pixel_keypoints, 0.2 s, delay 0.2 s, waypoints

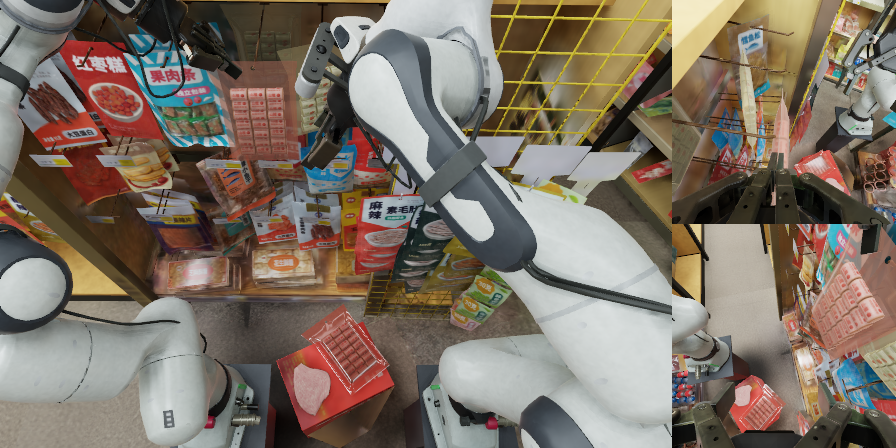R -40 -134 694, -50 35 79, 21 -84 50, 88. L -188 -283 747, 69 42 60, 11 75 -65, 3. Camera 1682, 1 -51 -86

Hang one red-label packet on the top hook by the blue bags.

R512322501468420501484350501 L340197506399271508399263503
